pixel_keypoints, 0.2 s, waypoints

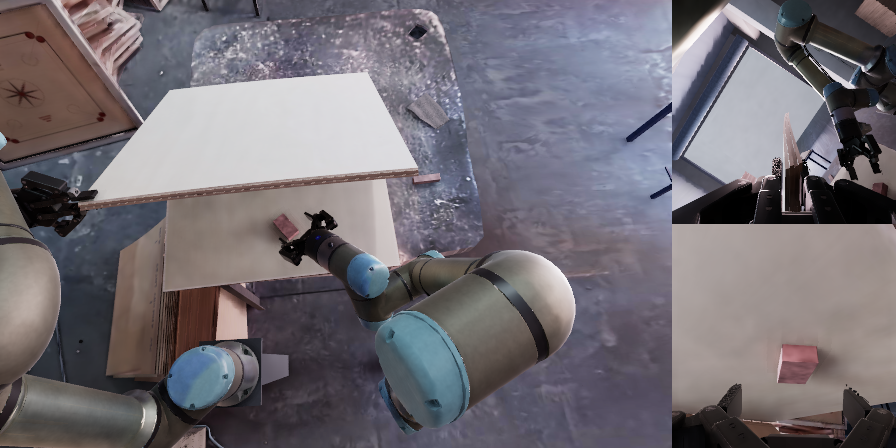R -107 10 944, -57 -30 76, -69 68 -24, 88. L -447 -44 677, 99 -13 1, 9 79 61, 16. Camera 1012, 0 -34 -94

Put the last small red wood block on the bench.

R481531504470486503443527505 L191477500259471493254457507
